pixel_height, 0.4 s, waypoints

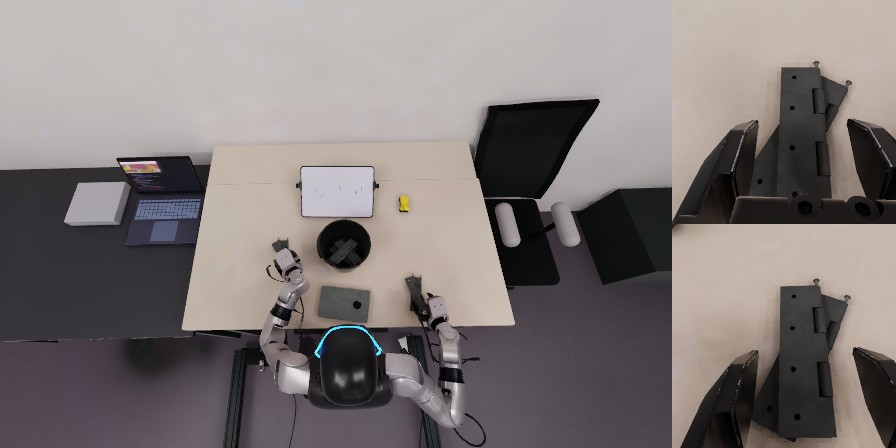R 279 1034 170, -26 54 80, 95 1 30, 55. L -204 1027 321, -46 53 71, 84 -1 54, 54. Camera 1081, -1 92 40, 100 1 0

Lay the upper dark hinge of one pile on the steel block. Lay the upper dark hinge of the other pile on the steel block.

R421298046500499500501 L285257050499501500501
